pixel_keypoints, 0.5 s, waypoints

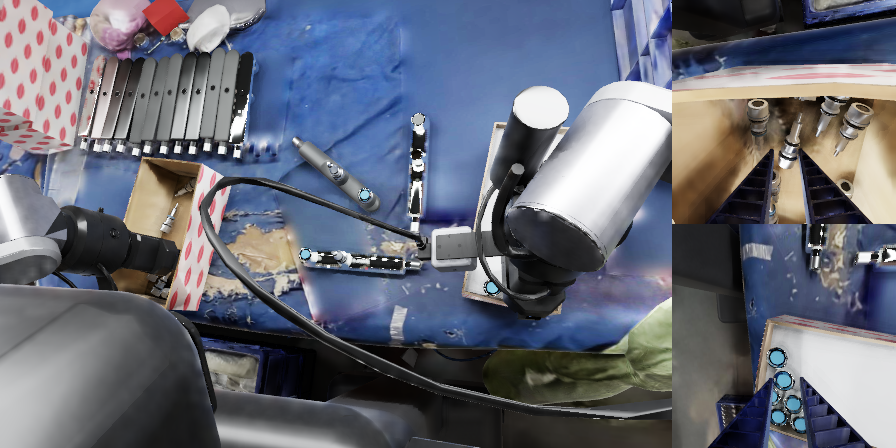R 218 68 574, 7 38 92, 8 -93 37, 29. L -262 60 805, 40 23 89, -89 -14 43, 27. Camera 707, -29 -21 -93

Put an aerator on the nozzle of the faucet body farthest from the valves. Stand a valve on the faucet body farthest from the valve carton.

R708535502676595511675572493 L296532502347550494355553509
